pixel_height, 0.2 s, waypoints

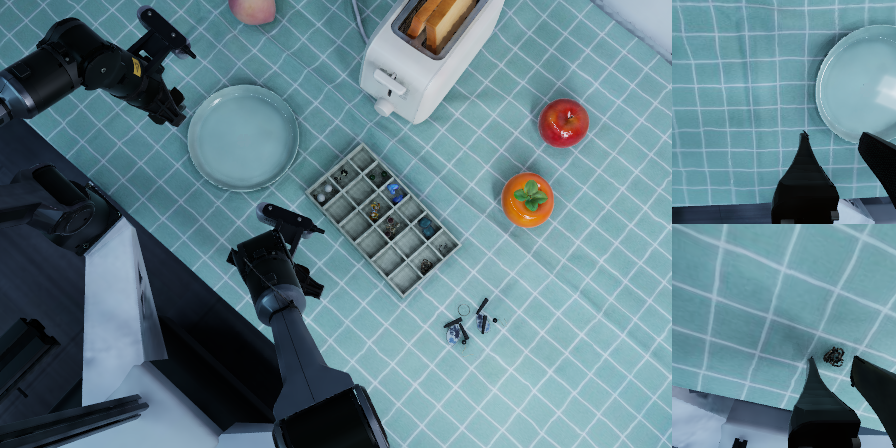R -92 1003 102, 1 100 -3, 93 -2 -37, 35. L -258 908 364, 16 97 17, 72 0 -69, 49. Camera 1030, -1 98 19, 100 1 0

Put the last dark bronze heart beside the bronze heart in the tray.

R283278015501499501501 L165097122500500500501
